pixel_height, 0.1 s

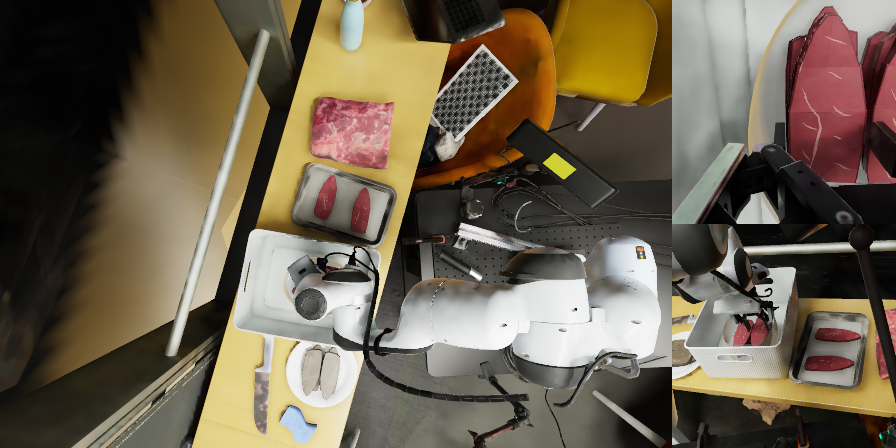R -53 1100 -126, 1 100 5, -18 5 -98, 64. Camera 1175, 0 100 3, 100 0 0

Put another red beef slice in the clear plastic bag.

R320278090500500500503
